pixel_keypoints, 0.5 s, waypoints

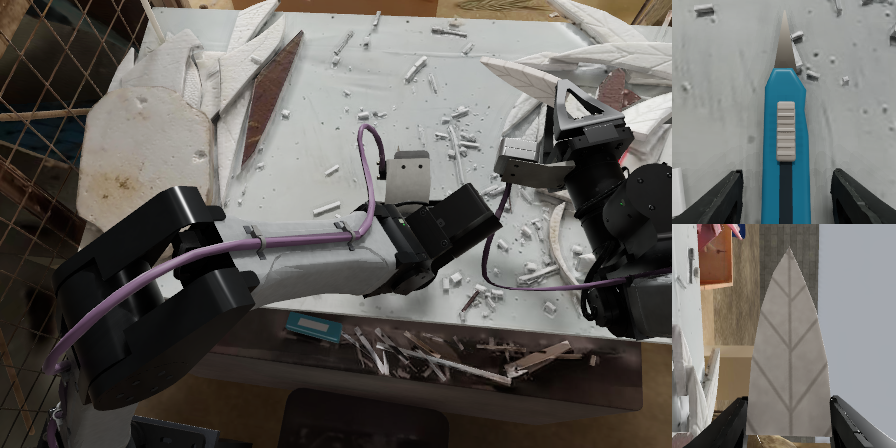R 260 -140 633, -18 -90 40, -10 -39 -92, 39. L 90 -14 749, 6 -30 95, 100 -2 -7, 44. Camera 714, -9 -37 -92

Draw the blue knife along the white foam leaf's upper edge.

R762454500717339495729298505 L569524506590481505540483506
